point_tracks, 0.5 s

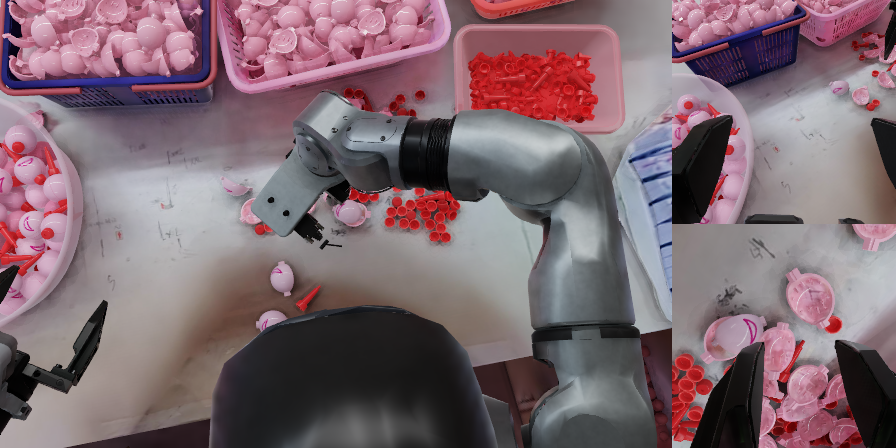R -18 -46 688, -8 24 97, -74 -67 10, 38. L -259 65 539, 31 -79 54, 92 39 4, 82. Camera 725, 0 -16 -99
0: (327.0, 148.7, 0.572)
1: (338.4, 201.6, 0.685)
2: (302.4, 169.2, 0.691)
10: (-27.2, 420.0, 0.475)
11: (107.8, 315.9, 0.542)
12: (4.3, 273.3, 0.537)

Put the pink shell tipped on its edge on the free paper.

0: (415.1, 182.1, 0.526)
1: (412.0, 234.4, 0.639)
2: (372.6, 200.7, 0.645)
10: (21.0, 295.6, 0.483)
11: (149.5, 264.4, 0.583)
12: (100.3, 199.6, 0.573)
